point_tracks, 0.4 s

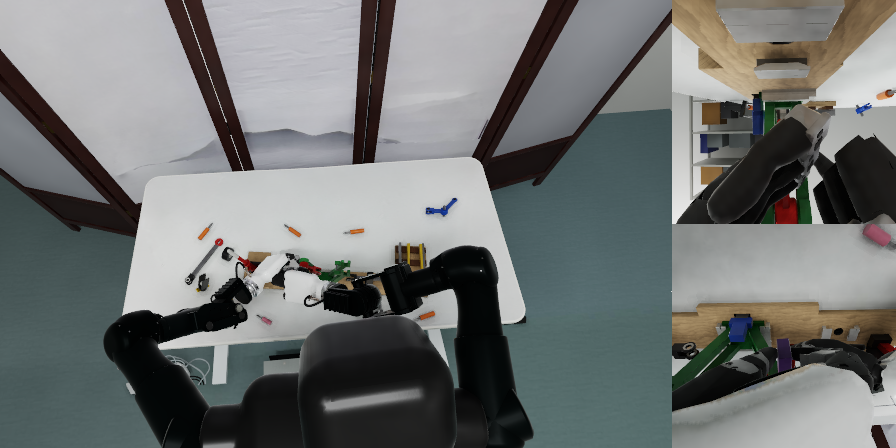R -94 177 1066, 1 21 98, -100 -6 2, 9, tips -18 145 183, -14 175 188, -25 143 149, -46 148 144, -68 151 138. L -94 142 1146, 93 21 31, 5 -89 44, 13, tips 45 124 189, 46 178 195, 49 130 149, 69 135 140, 89 138 130. Camera 1143, 0 -47 -88
0: (296.2, 287.4, 0.949)
1: (306.4, 290.3, 1.066)
2: (295.7, 289.6, 1.066)
3: (-0.018, 0.145, 0.183)
4: (-0.014, 0.175, 0.188)
5: (-0.025, 0.143, 0.149)
6: (-0.046, 0.148, 0.144)
7: (-0.068, 0.151, 0.138)
10: (262.5, 266.0, 1.109)
11: (304.0, 268.0, 1.154)
12: (303.0, 278.8, 1.139)
13: (0.045, 0.124, 0.189)
14: (0.046, 0.178, 0.195)
15: (0.049, 0.130, 0.149)
16: (0.069, 0.135, 0.140)
17: (0.089, 0.138, 0.130)

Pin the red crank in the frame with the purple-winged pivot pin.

0: (296.3, 285.8, 0.951)
1: (304.7, 288.8, 1.068)
2: (297.3, 288.3, 1.068)
3: (-0.018, 0.144, 0.183)
4: (-0.014, 0.174, 0.188)
10: (262.4, 265.8, 1.110)
11: (304.0, 266.7, 1.156)
12: (302.8, 279.6, 1.139)
